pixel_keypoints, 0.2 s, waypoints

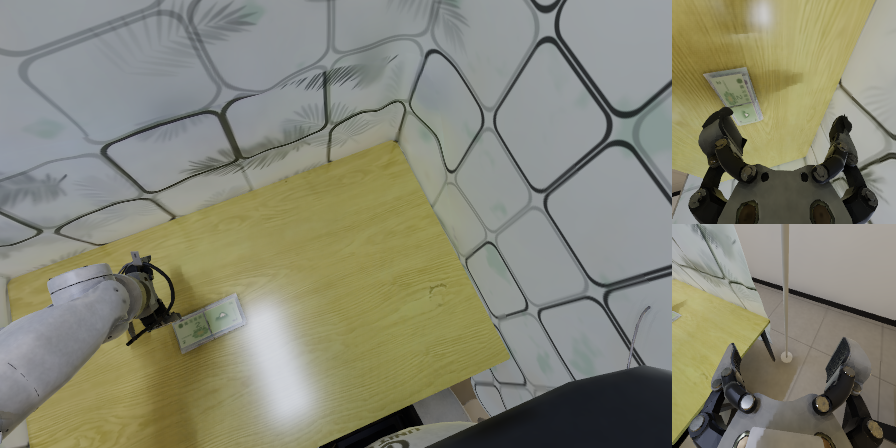R 445 -211 720, -74 -48 47, 63 -73 27, 120. L -349 130 798, -7 8 99, -37 -93 5, 120. Camera 912, 0 -34 -94

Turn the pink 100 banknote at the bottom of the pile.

L317610524330562527353659511
